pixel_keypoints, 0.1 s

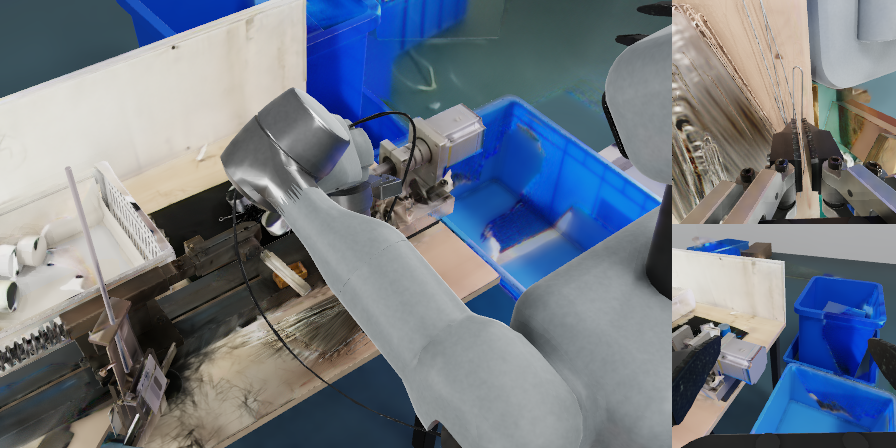R 449 -309 1248, -81 -19 55, 54 -60 59, 100. L 47 168 1296, 11 92 38, 47 29 -83, 4. Camera 1077, 0 -69 -72

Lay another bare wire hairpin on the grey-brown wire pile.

L521558507531661508525654505
